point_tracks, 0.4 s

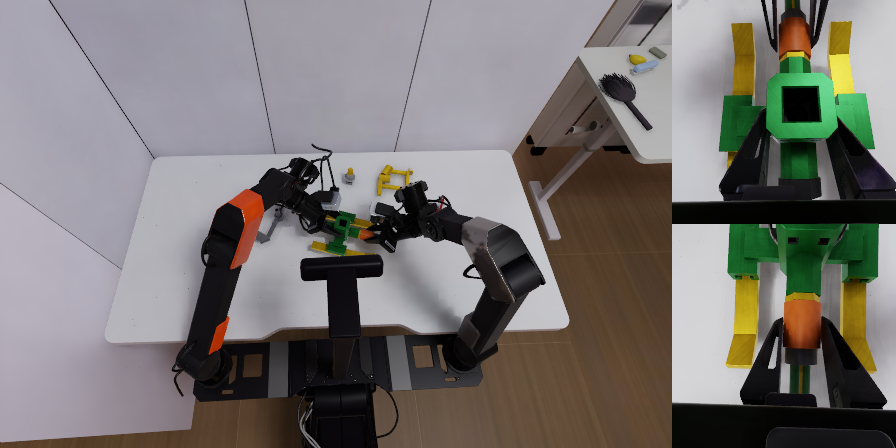R 88 31 958, -70 20 68, 26 -83 50, 29. L 14 11 963, 76 49 42, -26 83 -49, 40. Camera 921, 1 -49 -87
0: (405.3, 226.9, 0.876)
1: (366.4, 243.1, 0.945)
2: (370.2, 227.9, 0.970)
10: (306.0, 205.7, 0.913)
11: (338.3, 237.4, 0.949)
12: (343.9, 219.1, 0.978)

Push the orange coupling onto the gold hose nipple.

0: (404.2, 226.0, 0.873)
1: (364.6, 244.5, 0.939)
2: (369.4, 224.7, 0.971)
10: (307.3, 206.2, 0.910)
11: (341.6, 231.6, 0.956)
12: (343.5, 225.5, 0.965)
